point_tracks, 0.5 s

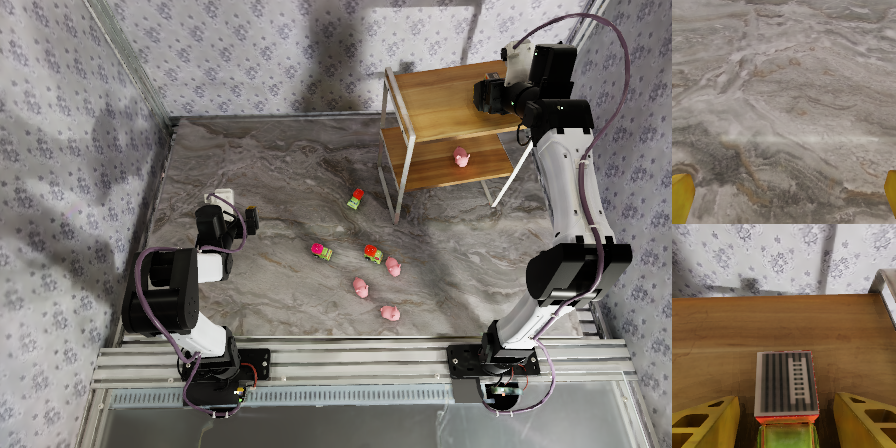R 332 -286 826, -14 -49 86, 98 -16 7, 49. L -277 -34 1039, -4 -53 84, 100 -5 2, 93. Camera 951, -2 -48 -88
0: (525.1, 101.3, 0.723)
1: (477.8, 90.8, 0.823)
2: (509.0, 86.3, 0.828)
10: (222.2, 236.4, 0.938)
11: (252.8, 210.0, 1.040)
12: (210.1, 212.1, 1.038)

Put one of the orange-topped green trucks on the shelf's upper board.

0: (534.0, 102.2, 0.693)
1: (484.0, 91.2, 0.794)
2: (516.8, 86.6, 0.798)
10: (222.2, 236.3, 0.938)
11: (252.8, 209.9, 1.040)
12: (210.1, 212.0, 1.038)
